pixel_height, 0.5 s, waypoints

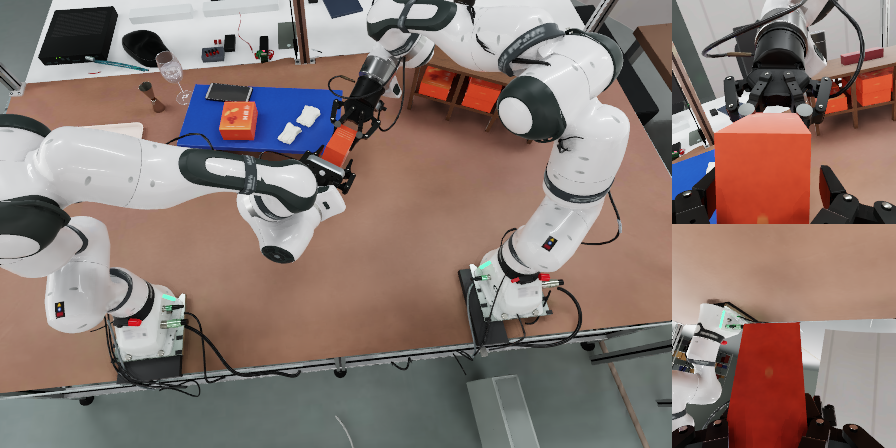R 0 818 631, -45 41 -79, 89 22 -40, 50. L -17 819 590, 34 29 90, 89 22 -40, 77. Camera 1136, -2 90 43, 100 2 0

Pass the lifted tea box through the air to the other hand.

R343142317500501500461 L332162325500500500501
